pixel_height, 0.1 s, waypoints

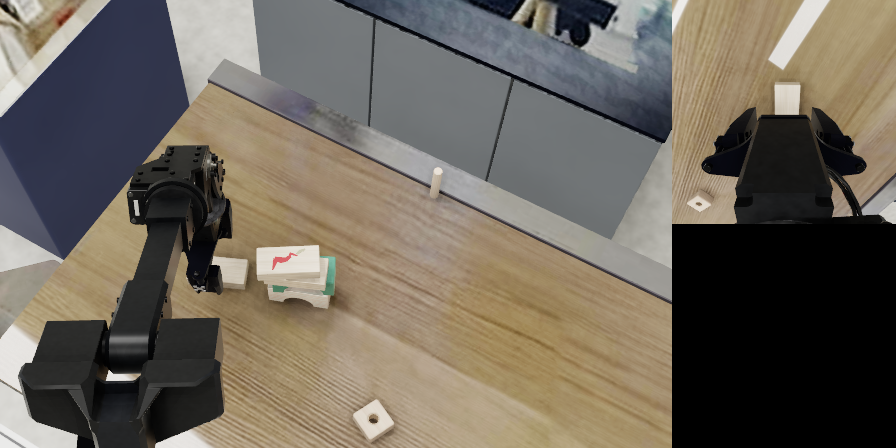R -118 794 418, 0 100 0, 9 0 100, 55. Camera 841, 0 87 50, 100 0 0

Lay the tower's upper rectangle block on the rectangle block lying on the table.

R246231119502493500501
